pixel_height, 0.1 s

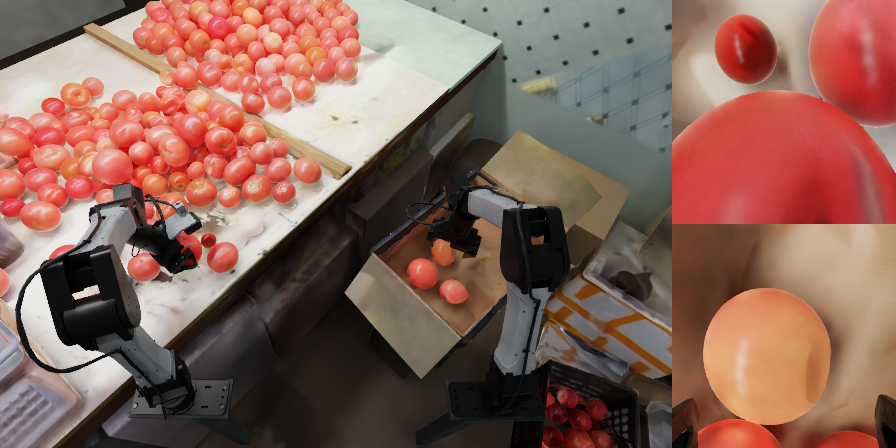R 339 936 563, 4 100 5, 91 -1 -42, 88. L -364 847 486, 28 93 23, 72 -4 -69, 87. Camera 923, 2 82 57, 100 -2 0

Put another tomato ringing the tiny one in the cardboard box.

R450245000502500500501 L181247097505500499498
